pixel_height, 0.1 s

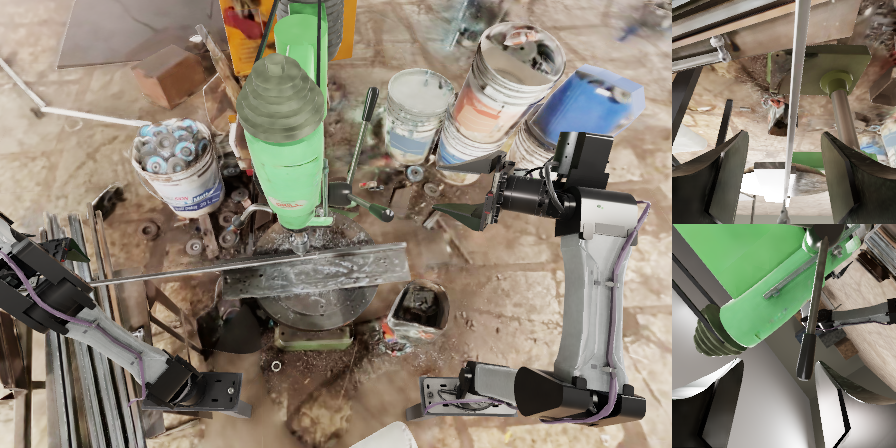R 188 486 360, -83 33 44, -2 78 -62, 61. L -591 832 350, 8 100 1, -14 0 99, 60. Camera 933, 2 86 51, 100 -2 0

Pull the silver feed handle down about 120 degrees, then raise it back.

R443194445499497502501 L079273101500500500501
